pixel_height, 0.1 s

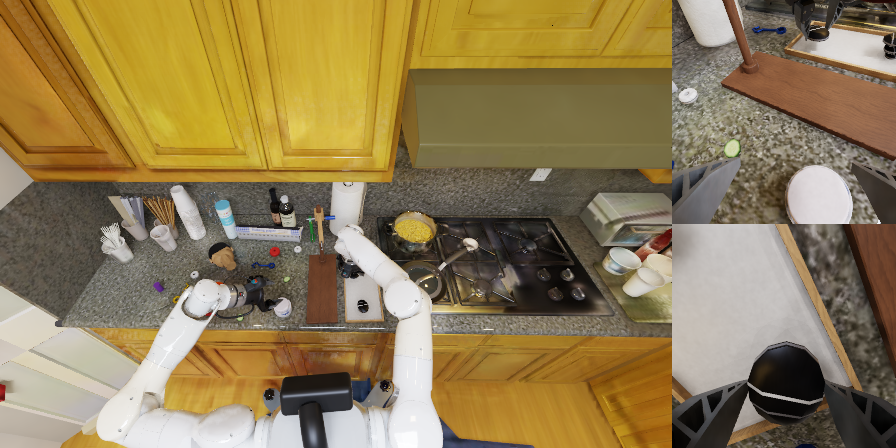R 69 1069 695, 10 98 19, -88 0 48, 50. L -241 992 556, 62 66 43, 50 9 -86, 76. Camera 1111, -1 74 68, 100 1 0

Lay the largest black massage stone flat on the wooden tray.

R354272042500500500457 L275295112487509516502
